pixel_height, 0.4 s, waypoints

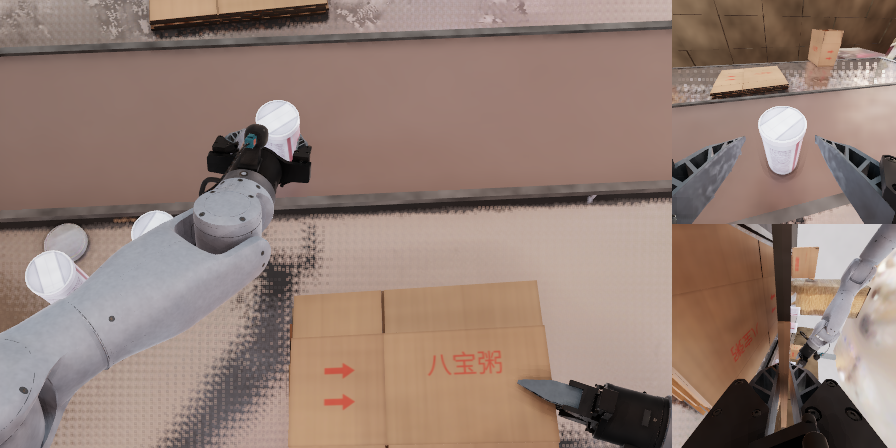R 238 810 142, -91 19 36, -21 -98 0, 5. L -96 822 504, 10 50 86, 99 0 -12, 82. Camera 941, 0 91 41, 100 0 0

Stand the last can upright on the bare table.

R525387119500500500495 L278131080500500500497
